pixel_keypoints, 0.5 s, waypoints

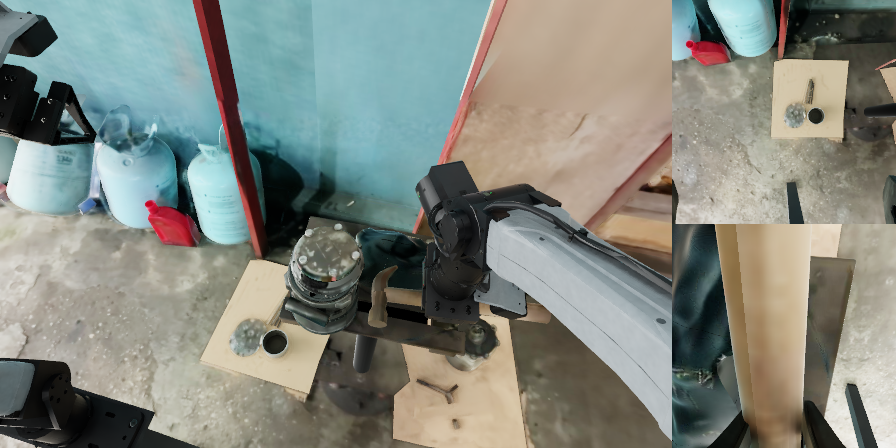R 151 114 580, 1 49 87, -13 87 -48, 23. L -345 -118 470, 12 15 98, 97 20 -15, 98. Camera 628, 0 -57 -82

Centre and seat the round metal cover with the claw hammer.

R628477535606528520607545540 L121276500
